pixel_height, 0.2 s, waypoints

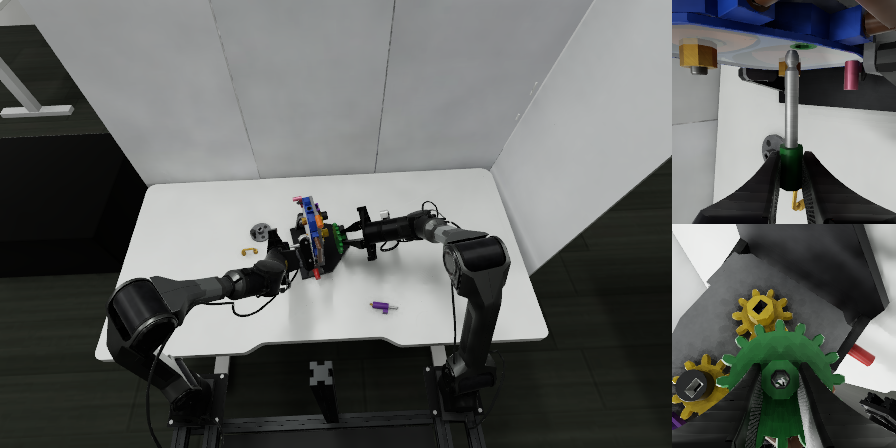R 3 850 527, -86 49 17, 20 60 -77, 22. L -159 839 483, -1 70 72, 18 71 -68, 13. Camera 970, -2 83 56, 100 2 0

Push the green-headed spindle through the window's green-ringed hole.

R345237120500500500478 L284251127498499501487
